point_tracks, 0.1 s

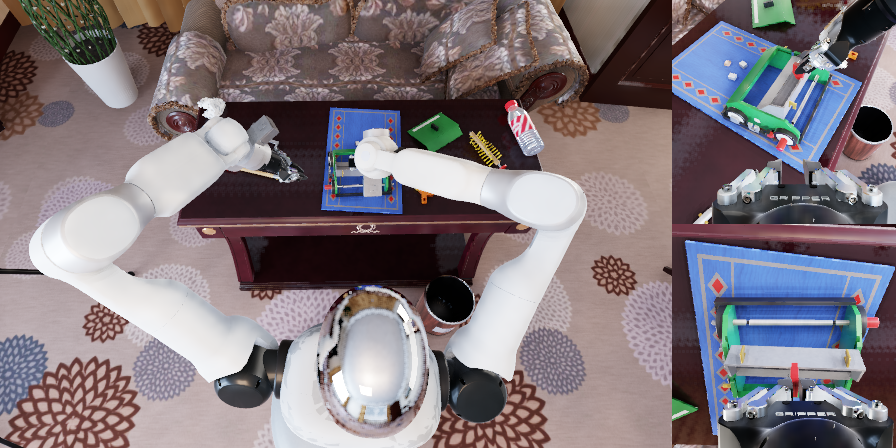R 76 -174 1145, -3 -9 100, -100 5 -3, 8. L -90 -135 1062, 50 13 86, 48 78 -40, 23. Camera 1054, 1 -46 -89
0: (366.4, 161.9, 1.025)
1: (366.7, 164.6, 1.145)
2: (357.1, 165.0, 1.145)
10: (274.9, 162.9, 0.959)
11: (306.4, 180.4, 1.053)
12: (299.3, 168.8, 1.071)

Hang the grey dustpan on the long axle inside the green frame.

0: (366.5, 164.4, 1.029)
1: (365.3, 168.0, 1.149)
2: (358.6, 168.3, 1.148)
10: (275.0, 162.9, 0.959)
11: (306.5, 180.4, 1.053)
12: (299.3, 168.8, 1.071)
